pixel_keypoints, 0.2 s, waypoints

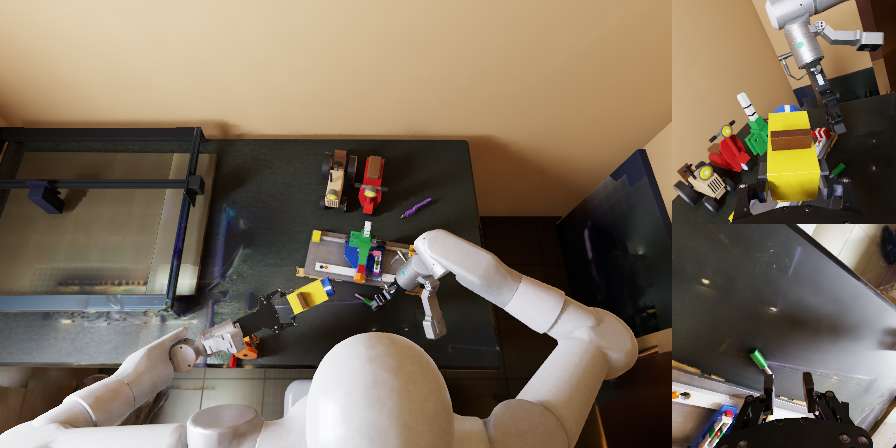R 111 196 1101, -36 53 77, -77 29 -56, 27. L -100 184 1011, 90 -40 19, 41 91 -2, 46. Camera 1191, 0 -42 -91

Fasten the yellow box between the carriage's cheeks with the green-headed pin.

R561601503549613511539628520 L408654500458626501455613500
